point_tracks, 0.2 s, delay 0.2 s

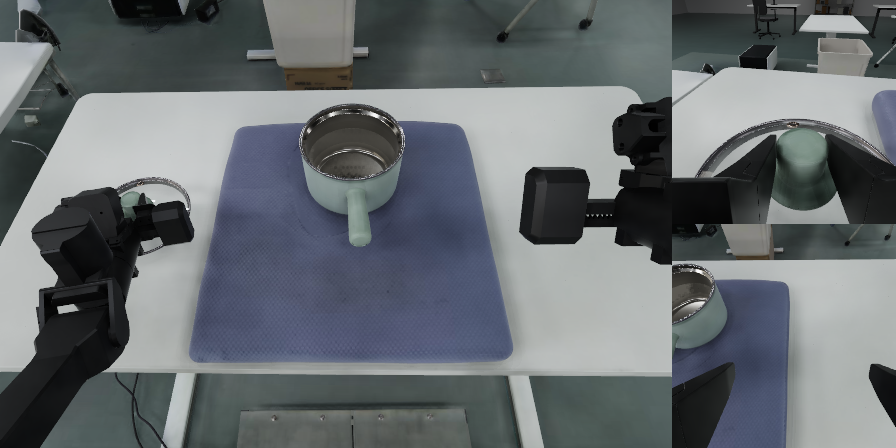R 250 -33 425, -1 -26 96, 100 -1 1, 86. L -308 -32 644, -17 -64 75, 98 -17 8, 27. Camera 612, -3 -56 -83
0: (686.5, 221.5, 0.309)
1: (536.3, 190.4, 0.424)
2: (643.5, 189.6, 0.425)
10: (112.5, 258.3, 0.554)
11: (145.8, 199.8, 0.646)
12: (113.6, 205.0, 0.642)

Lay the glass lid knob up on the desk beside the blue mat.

0: (527.6, 207.5, 0.369)
1: (427.1, 190.9, 0.482)
2: (518.3, 192.7, 0.491)
10: (107.3, 286.7, 0.599)
11: (124.9, 229.6, 0.688)
12: (111.9, 232.4, 0.686)
